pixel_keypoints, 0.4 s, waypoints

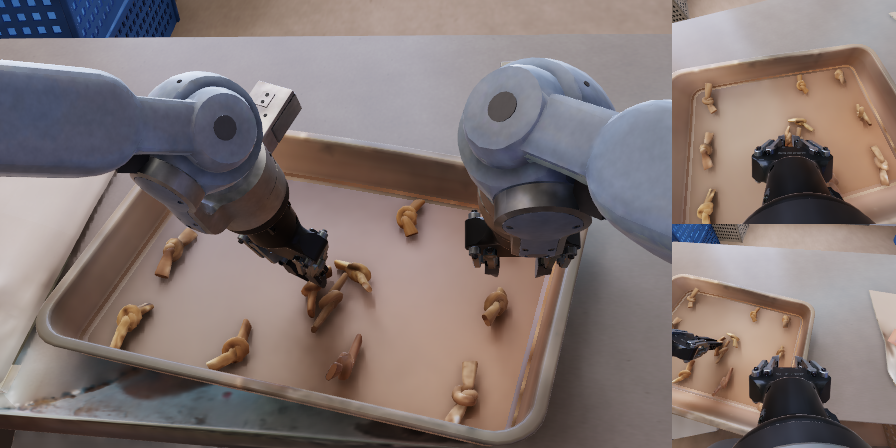R 168 43 815, 15 34 93, 99 -1 -15, 34. L -22 59 931, 29 45 85, 84 30 -45, 17. Camera 705, -11 -72 -69

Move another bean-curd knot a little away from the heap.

R685504500647568500710568499 L437483483490566486464551484
